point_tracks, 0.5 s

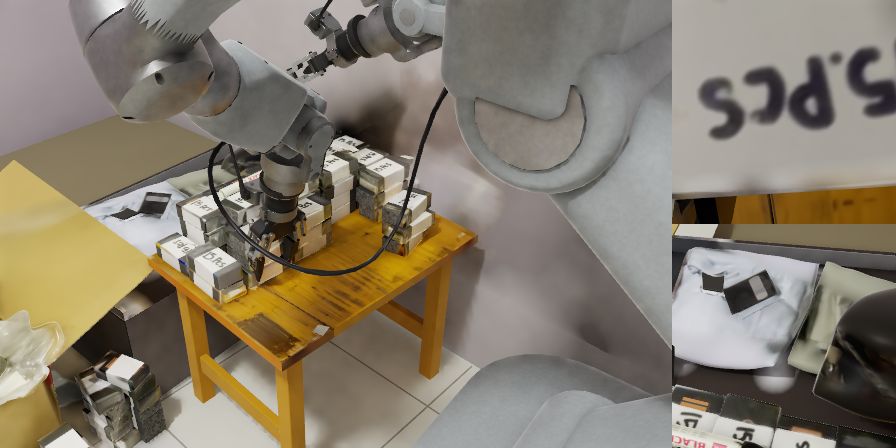R -85 -251 1163, -71 24 66, 52 -45 73, 100. L -104 74 1091, -14 75 65, 71 -38 59, 57. Camera 679, 0 -84 -55
0: (336.1, 53.3, 1.083)
1: (267.5, 91.9, 1.119)
2: (306.8, 71.9, 1.207)
10: (279.0, 213.9, 1.013)
11: (290.7, 259.3, 1.114)
12: (255.2, 278.9, 1.069)

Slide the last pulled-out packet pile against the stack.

10: (294.0, 202.9, 0.953)
11: (313.3, 239.2, 1.073)
12: (250.8, 268.6, 1.011)
